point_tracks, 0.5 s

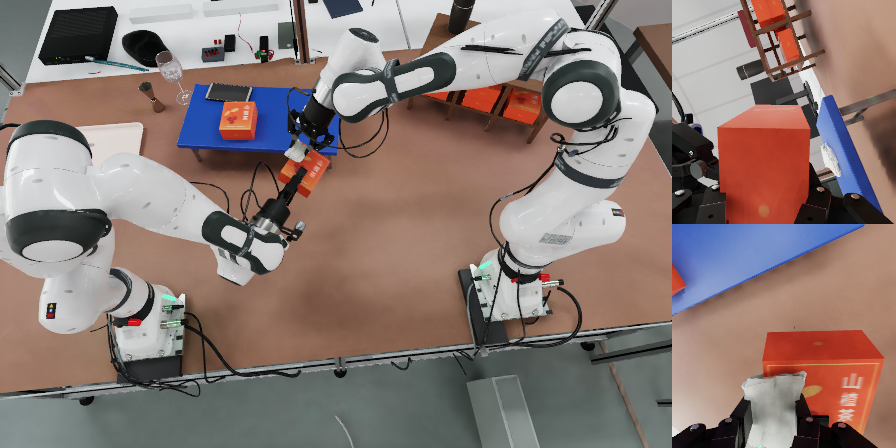R -101 -209 1059, -45 56 69, 83 54 11, 37. L -101 -138 1089, 47 -79 40, -30 29 91, 50. Camera 1136, -2 -43 -90
0: (317.6, 115.8, 0.975)
1: (290.7, 142.8, 1.056)
2: (308.1, 154.4, 1.062)
10: (278.3, 208.0, 1.041)
11: (297.9, 180.2, 1.121)
12: (303.2, 170.4, 1.058)

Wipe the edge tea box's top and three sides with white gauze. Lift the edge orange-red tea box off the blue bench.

0: (316.2, 109.9, 0.966)
1: (294.6, 141.5, 1.047)
2: (300.8, 145.7, 1.049)
10: (280.6, 208.3, 1.041)
11: (302.0, 177.7, 1.101)
12: (304.3, 173.7, 1.074)
